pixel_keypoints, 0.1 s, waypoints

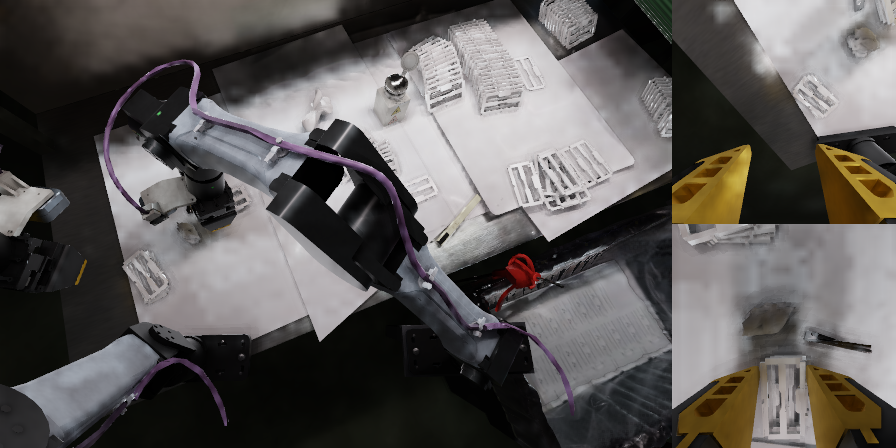R -235 -24 578, -28 45 85, -52 -81 26, 43. L -404 61 441, 0 30 95, 99 14 -4, 60. Camera 573, 0 -29 -96

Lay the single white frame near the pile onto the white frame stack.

R372424507382499508370462505 L129535499243570499193557499
